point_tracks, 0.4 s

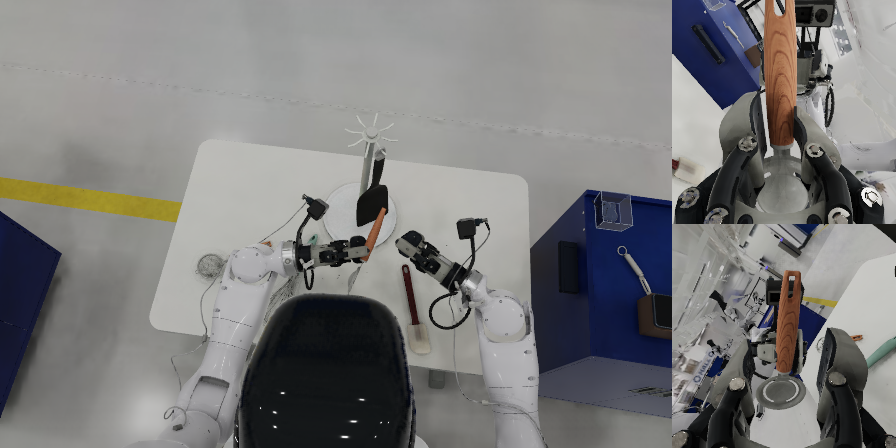R 140 38 1041, -80 -57 19, 29 -9 95, 53. L 61 56 1063, 98 -12 -13, -12 8 -99, 21. Camera 1292, 0 -41 -91
0: (451.5, 275.7, 1.018)
1: (400.0, 244.3, 1.007)
2: (405.7, 240.0, 1.076)
10: (309.5, 256.4, 1.078)
11: (363.9, 251.4, 1.042)
12: (365.1, 248.8, 1.083)

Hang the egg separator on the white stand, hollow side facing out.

0: (446.6, 273.1, 1.021)
1: (395.6, 242.2, 1.003)
2: (399.4, 238.6, 1.075)
10: (309.3, 254.3, 1.079)
11: (363.2, 247.9, 1.047)
12: (364.4, 246.8, 1.067)
